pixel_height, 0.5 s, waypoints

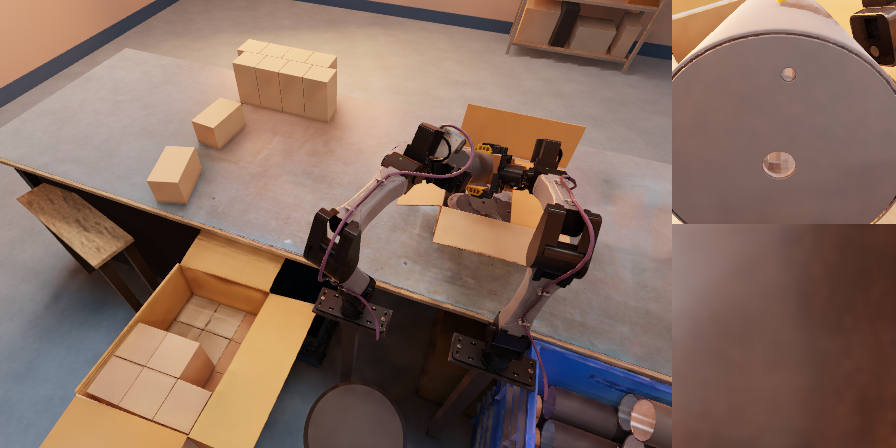R 382 720 807, -79 26 56, -13 82 -56, 92. L 298 683 766, 68 50 54, 65 -5 -76, 93. Camera 975, 0 77 64, 100 0 0

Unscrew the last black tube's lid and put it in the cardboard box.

R473169255500500500469 L452167281500500500501
